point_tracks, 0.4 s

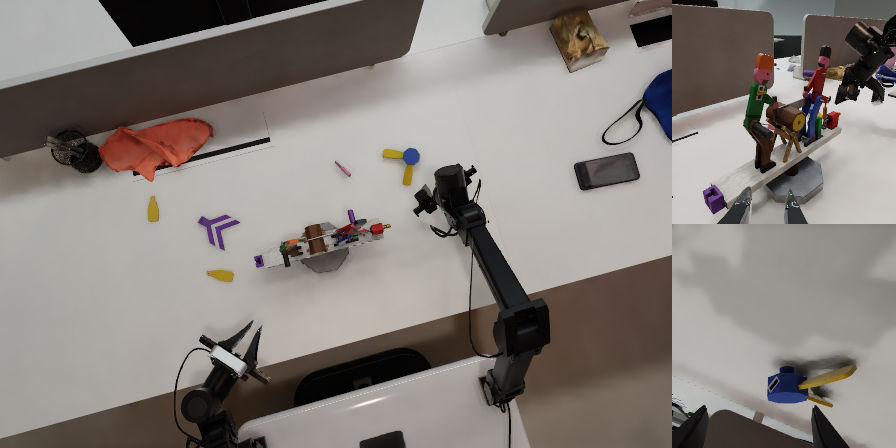R 249 -109 1302, -5 -41 91, -78 58 22, 58. L -173 222 1123, 52 -83 17, 85 52 -9, 19. Camera 1353, 0 -16 -99
0: (448.8, 197.6, 1.193)
1: (449.9, 170.3, 1.294)
2: (423.9, 189.2, 1.311)
10: (223.0, 378.3, 1.103)
11: (262.2, 333.3, 1.121)
12: (246.9, 323.5, 1.125)

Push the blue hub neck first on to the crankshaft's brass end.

0: (424.1, 176.3, 1.213)
1: (428.0, 152.3, 1.315)
2: (402.3, 171.1, 1.332)
10: (222.8, 378.3, 1.102)
11: (262.1, 333.2, 1.120)
12: (246.4, 323.3, 1.124)
